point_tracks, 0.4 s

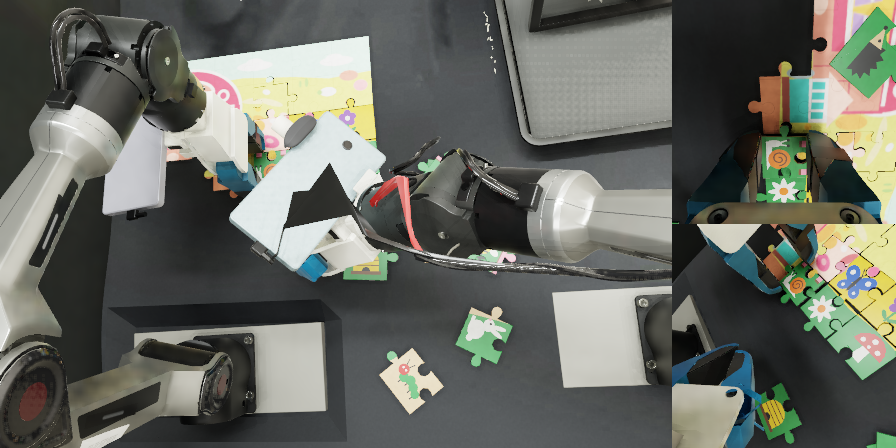R -40 29 682, -47 11 88, 58 -71 40, 0. L -102 -72 740, 15 19 97, -4 -98 20, 39. Camera 703, -16 -21 -96
0: (352.1, 239.6, 0.577)
1: (296.0, 254.9, 0.678)
2: (306.5, 242.5, 0.686)
10: (222.5, 135.1, 0.624)
11: (254.6, 144.6, 0.746)
12: (255.0, 189.9, 0.734)

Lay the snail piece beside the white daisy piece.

0: (352.3, 239.7, 0.577)
1: (296.2, 255.0, 0.678)
2: (306.7, 242.5, 0.686)
10: (221.7, 133.8, 0.625)
11: (254.2, 145.8, 0.747)
12: (254.7, 187.7, 0.736)
